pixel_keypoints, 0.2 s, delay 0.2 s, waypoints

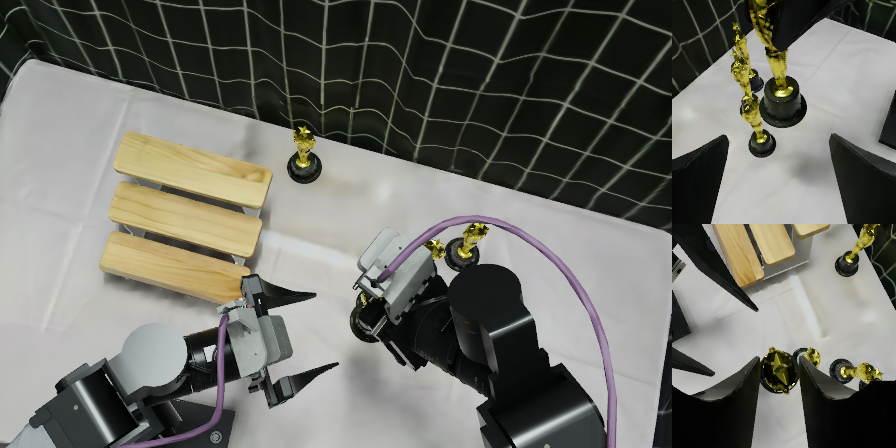R 40 79 794, -67 -36 65, 62 -76 22, 29. L -20 116 843, 94 -25 24, 31 92 -24, 76. Camera 1057, 0 -24 -97

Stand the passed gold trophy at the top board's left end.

R627701486529625486540602478 L375708498494719500469600499
